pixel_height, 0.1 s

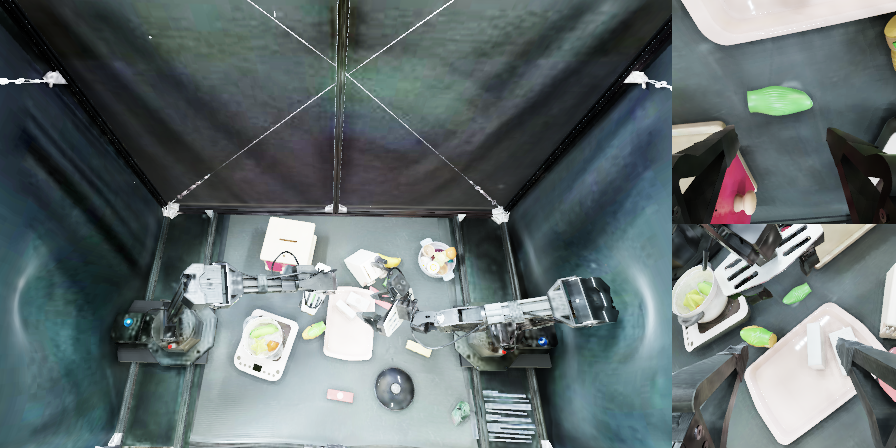R 101 1059 252, -77 54 34, 57 37 73, 69. L -70 1195 321, -33 93 14, -31 3 -95, 68. Camera 1244, 1 90 43, 100 -1 0

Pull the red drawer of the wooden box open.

R367306185 L309294050500500500501
